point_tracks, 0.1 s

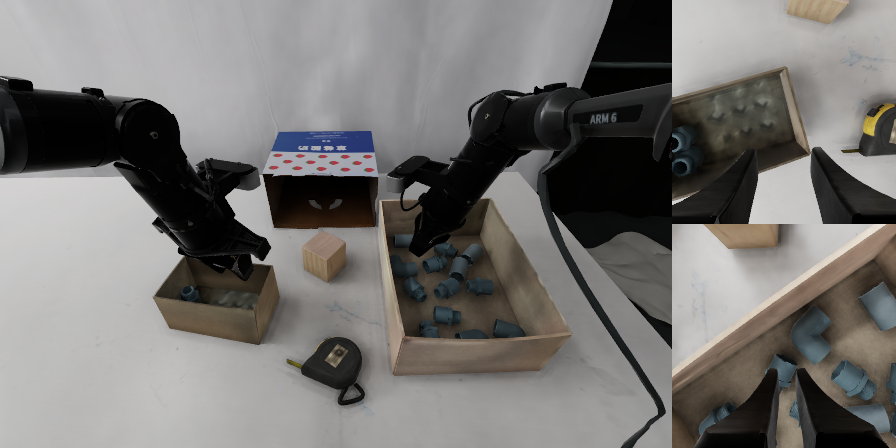R 135 33 556, -30 69 66, 56 -43 71, 11. L -140 56 470, 19 63 75, 90 19 -38, 35. Camera 482, -1 -77 -63
0: (459.9, 188.7, 0.477)
1: (415.9, 249.4, 0.545)
2: (423.5, 240.1, 0.567)
10: (188.0, 206.8, 0.379)
11: (249.4, 270.1, 0.459)
12: (217.6, 260.7, 0.480)

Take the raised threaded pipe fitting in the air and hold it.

0: (463.0, 185.4, 0.486)
1: (423.7, 254.4, 0.543)
2: (428.0, 229.9, 0.590)
10: (187.1, 206.1, 0.378)
11: (249.3, 269.0, 0.458)
12: (217.8, 259.8, 0.479)
